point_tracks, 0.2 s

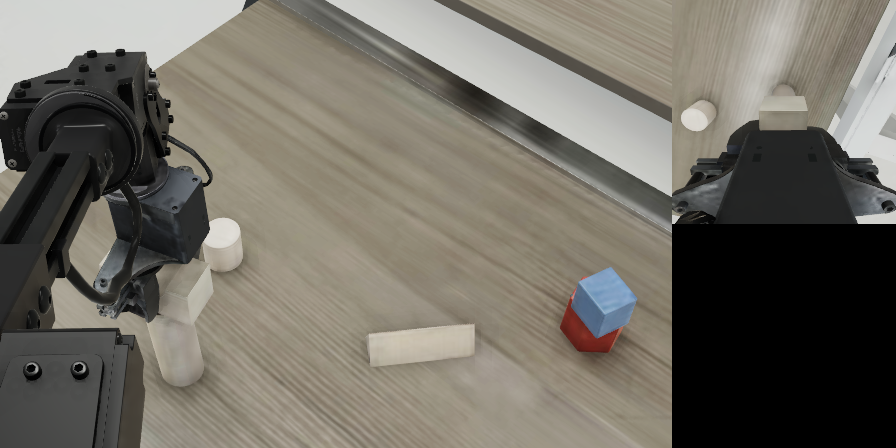R -111 34 611, 1 64 77, -40 71 -58, 29. Camera 595, 0 -65 -76
0: (124.5, 143.9, 0.519)
1: (176.9, 250.7, 0.625)
2: (137.1, 309.2, 0.597)

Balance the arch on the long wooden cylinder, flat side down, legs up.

0: (125.2, 146.8, 0.522)
1: (176.0, 256.3, 0.627)
2: (139.3, 310.2, 0.600)
